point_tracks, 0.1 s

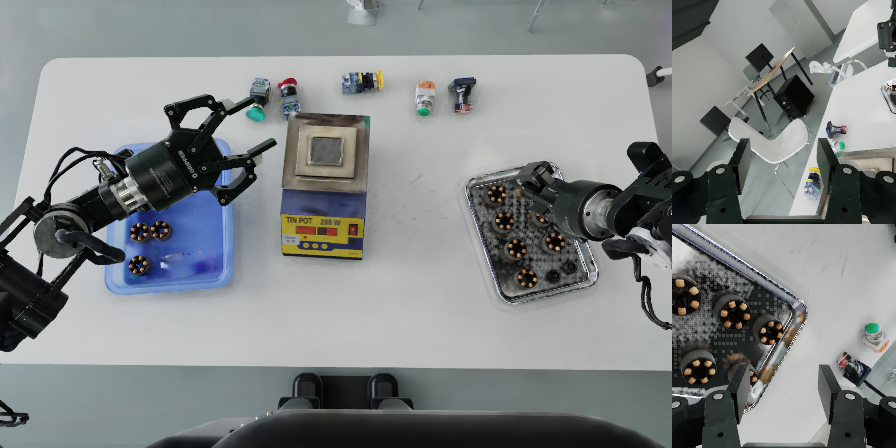R 302 -47 778, -21 -20 96, -66 -69 -29, 53. L -99 -129 635, 83 -51 20, 40 81 43, 56. Camera 859, -3 -28 -96
0: (579.9, 207.4, 0.664)
1: (540.5, 210.6, 0.789)
2: (515.0, 177.4, 0.767)
10: (174.3, 169.2, 0.611)
11: (271.8, 149.2, 0.651)
12: (244.5, 96.0, 0.619)

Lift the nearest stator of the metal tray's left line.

0: (579.8, 217.9, 0.666)
1: (544.4, 222.1, 0.791)
2: (514.4, 195.7, 0.776)
10: (189.3, 172.1, 0.601)
11: (289.5, 158.3, 0.635)
12: (267.6, 105.8, 0.607)
